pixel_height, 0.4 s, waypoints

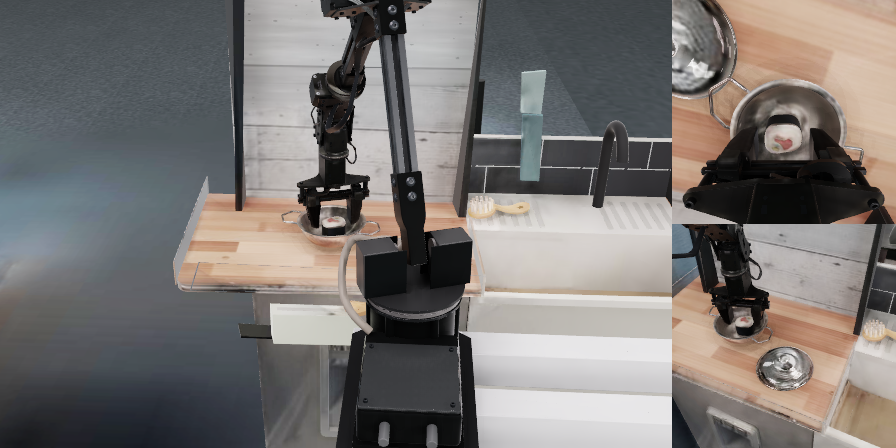R -3 537 1029, 0 100 2, -98 0 -22, 46. Camera 571, 0 47 88, 100 0 0

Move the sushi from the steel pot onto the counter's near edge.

R335226021499502500494
